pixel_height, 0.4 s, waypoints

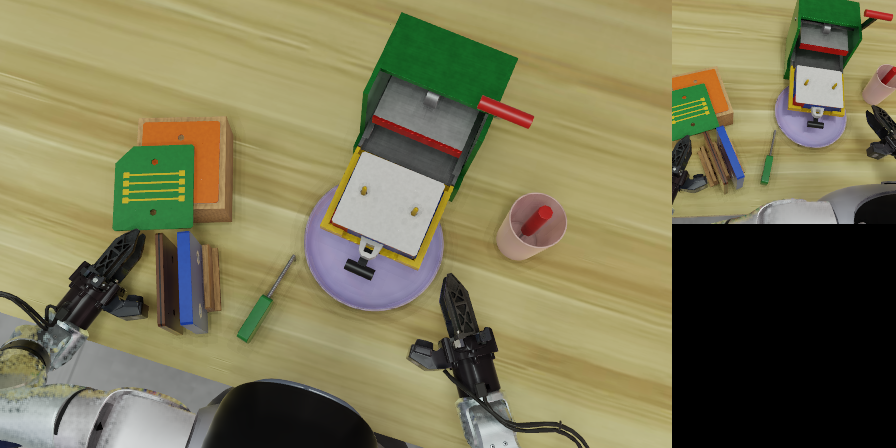R 138 835 150, -23 0 97, 0 100 0, 25. L -268 903 224, 58 1 82, 1 -100 0, 25. Camera 978, 0 97 26, 100 0 0

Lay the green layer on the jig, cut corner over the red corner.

R422262194499486501501 L140227076499498499499
